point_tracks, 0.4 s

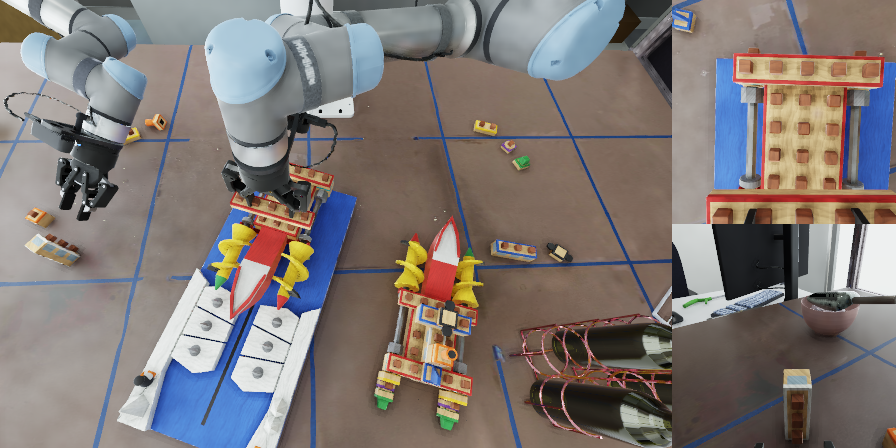R -558 -28 654, -45 88 14, -86 -47 18, 49. L -120 -31 575, -10 43 90, 96 27 -3, 78. Camera 705, 5 -42 -91
0: (93.7, 159.5, 0.637)
1: (86.1, 218.2, 0.647)
2: (63.2, 203.3, 0.660)
10: (264.9, 170.0, 0.467)
11: (297.0, 214.4, 0.574)
12: (247.4, 200.2, 0.577)

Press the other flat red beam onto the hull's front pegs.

0: (95.1, 173.9, 0.654)
1: (84.2, 230.4, 0.662)
2: (62.8, 214.5, 0.675)
10: (264.4, 182.8, 0.496)
11: (288.5, 219.5, 0.603)
12: (261.0, 211.2, 0.608)
